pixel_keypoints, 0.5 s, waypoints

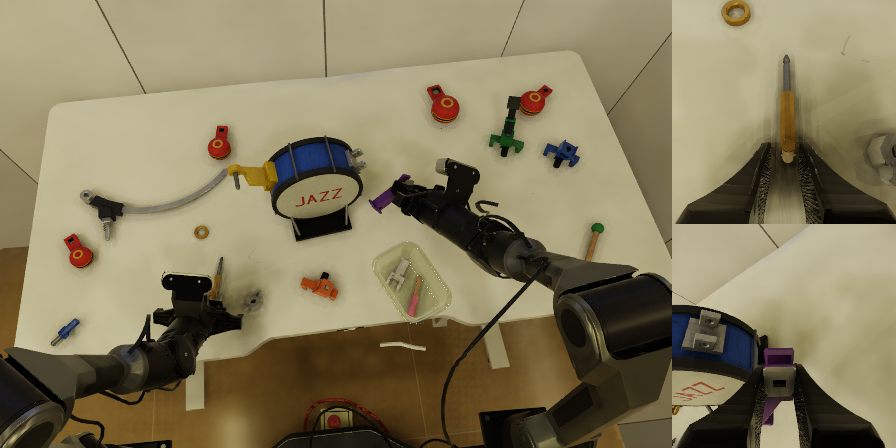R 120 -62 877, -50 -44 75, 79 13 60, 20. L -222 139 879, 4 -21 98, 100 7 -3, 20. Camera 868, -1 -43 -90

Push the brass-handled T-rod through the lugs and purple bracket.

R612491500563446507571450493 L355654505383612504372610503
